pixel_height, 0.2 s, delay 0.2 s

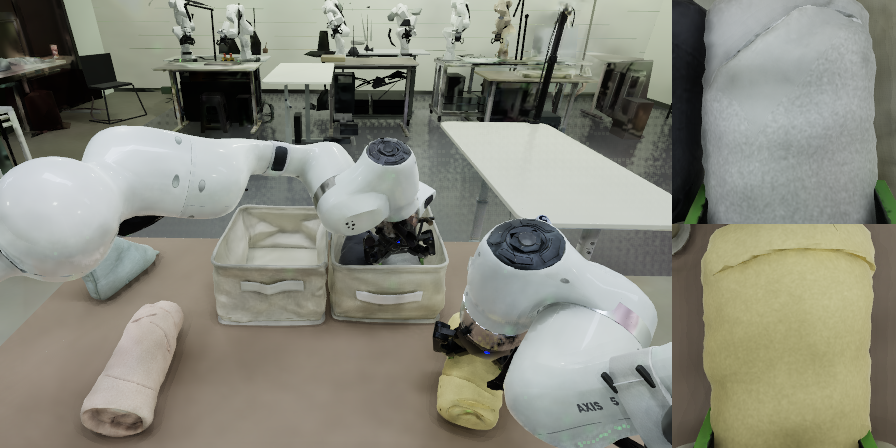R 229 519 464, 13 91 39, 95 1 -33, 69. L 147 508 727, 19 90 40, 98 -18 -5, 82. Camera 556, 0 49 87, 100 -1 0

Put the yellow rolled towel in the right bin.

R474361042500500500461 L400252090500500500505
